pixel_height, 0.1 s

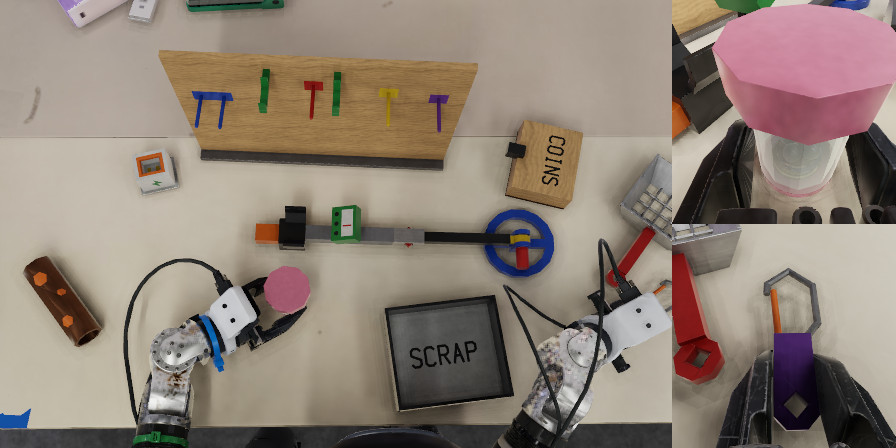R 400 940 163, 75 52 42, 48 1 -88, 22. L -61 930 184, 82 27 50, 52 1 -86, 46. Camera 959, 0 96 29, 100 0 0

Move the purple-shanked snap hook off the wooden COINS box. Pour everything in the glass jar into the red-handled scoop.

R634315009500500501478 L290296030500500500455
